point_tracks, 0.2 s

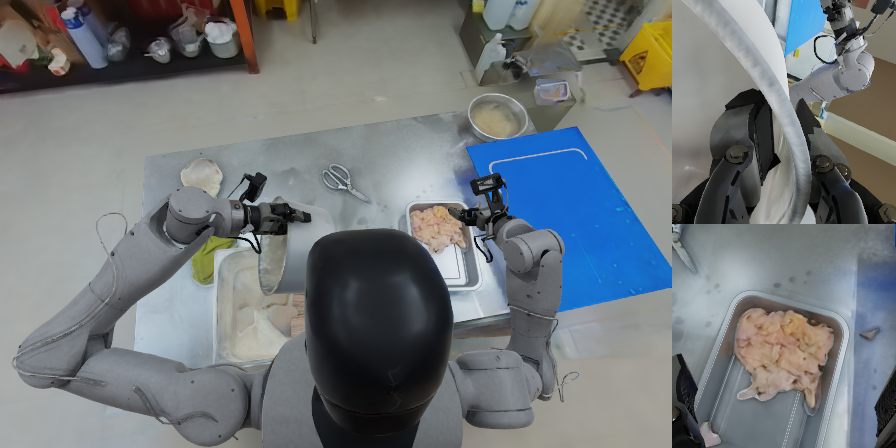R 365 -58 980, -25 -47 84, 95 -28 12, 121. L -70 -10 810, 85 1 52, 43 -58 -69, 8. Camera 1120, -1 -42 -91
0: (497.3, 223.6, 0.879)
1: (446.2, 209.9, 0.972)
2: (492.9, 195.6, 0.989)
10: (253.3, 218.5, 0.747)
11: (307.4, 216.0, 0.800)
12: (302.9, 223.2, 0.819)

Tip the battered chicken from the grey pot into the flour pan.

10: (253.6, 200.6, 0.740)
11: (302.9, 204.4, 0.814)
12: (298.1, 208.9, 0.826)
